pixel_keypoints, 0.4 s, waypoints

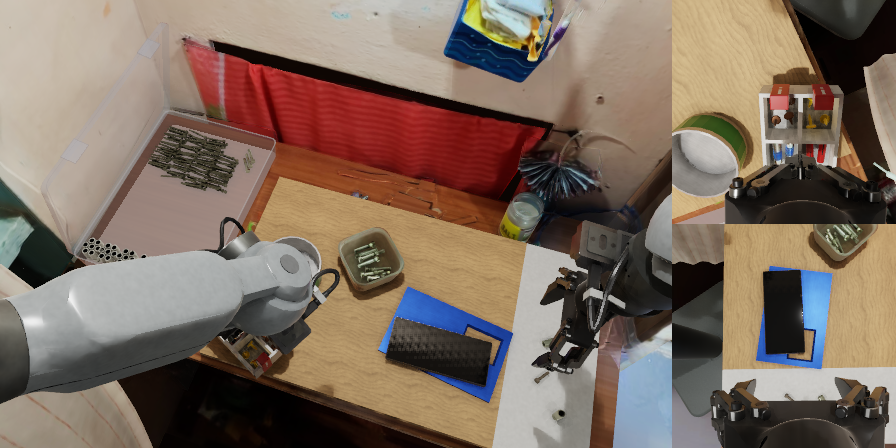R 271 145 740, -16 45 88, 30 -82 48, 89. L -144 148 848, -21 30 93, -70 62 -36, 4. Camera 896, 0 -51 -86

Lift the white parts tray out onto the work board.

R753618500697721500707608500 L424654482411680483420665482
